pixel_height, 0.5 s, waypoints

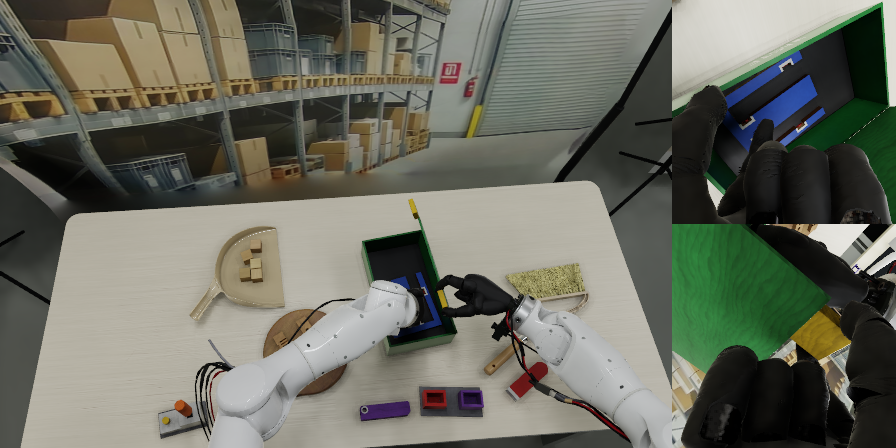R 219 1112 425, -97 13 -21, 21 0 -98, 38, tips 8 -111 206, 13 -161 199, -3 -123 128, 10 -123 116, 29 -121 107. L 125 1248 448, -39 92 5, 81 32 49, 42, tips -12 118 223, -8 167 206, -14 122 126, 0 125 114, 14 123 106. Camera 1369, -1 87 49, 100 1 0

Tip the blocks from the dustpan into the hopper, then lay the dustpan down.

R442300257500500500462t500500500i500500500 L368306157510482478503t500500500
